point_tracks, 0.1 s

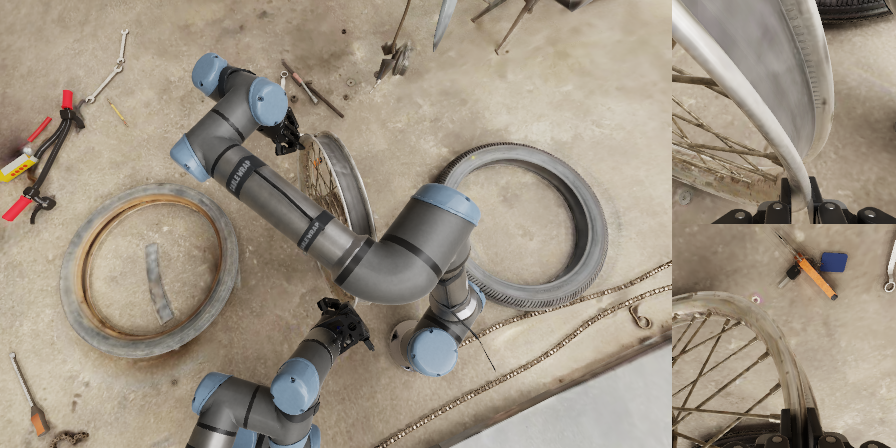R -98 -219 853, 46 21 86, 8 -98 19, 14. L 29 216 801, 33 -19 93, 60 80 -5, 15. Camera 1051, 0 -29 -96
0: (272.4, 122.6, 0.749)
1: (299.6, 150.0, 0.849)
2: (300.9, 138.4, 0.856)
10: (331.5, 331.7, 0.690)
11: (351.3, 313.4, 0.801)
12: (343.3, 302.5, 0.802)

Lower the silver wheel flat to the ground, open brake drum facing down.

0: (283.6, 120.0, 0.740)
1: (304.3, 148.7, 0.846)
2: (305.4, 142.0, 0.851)
10: (332.7, 333.2, 0.677)
11: (346.0, 313.6, 0.793)
12: (341.6, 306.8, 0.792)
